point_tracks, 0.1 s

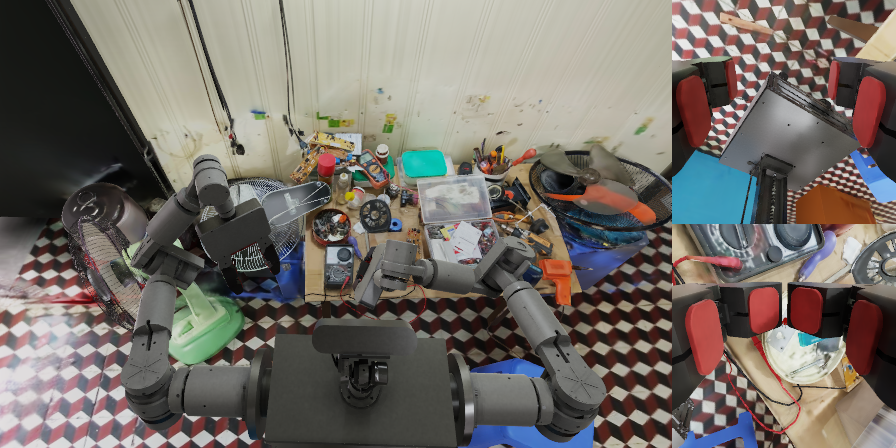R 98 150 1368, -7 3 100, 45 -89 6, 2. L -247 164 1261, 10 65 76, 88 -42 24, 106. Camera 1333, -1 -52 -85
0: (370.7, 272.0, 1.248)
1: (363.8, 271.8, 1.367)
2: (366.7, 265.9, 1.369)
10: (245.3, 254.1, 1.170)
11: (274.4, 268.1, 1.276)
12: (236.6, 286.4, 1.246)

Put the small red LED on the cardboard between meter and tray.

0: (368.8, 275.2, 1.244)
1: (362.9, 275.3, 1.363)
2: (364.9, 269.6, 1.364)
10: (245.4, 254.1, 1.171)
11: (274.4, 268.1, 1.277)
12: (236.6, 286.4, 1.246)
